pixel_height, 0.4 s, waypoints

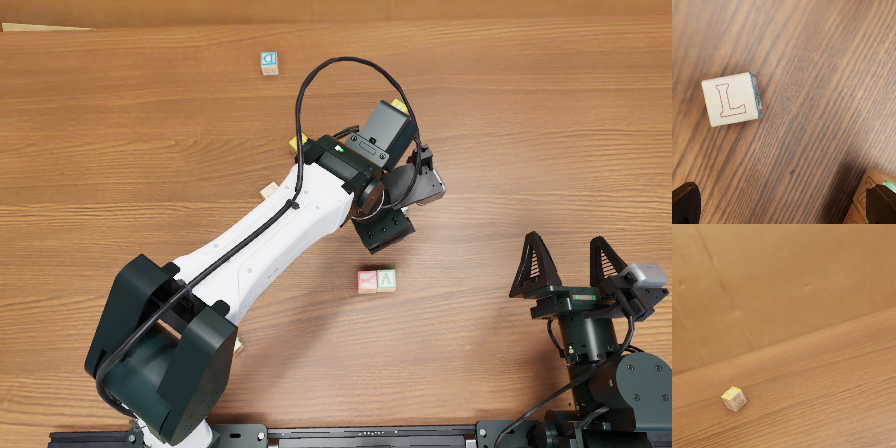R 278 592 180, -5 1 100, 94 33 4, 97. L 63 691 253, 32 94 13, 41 -1 -91, 65. Camera 788, -2 94 33, 100 2 0

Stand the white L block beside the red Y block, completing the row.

R568245195500500500500 L388203086501481502501
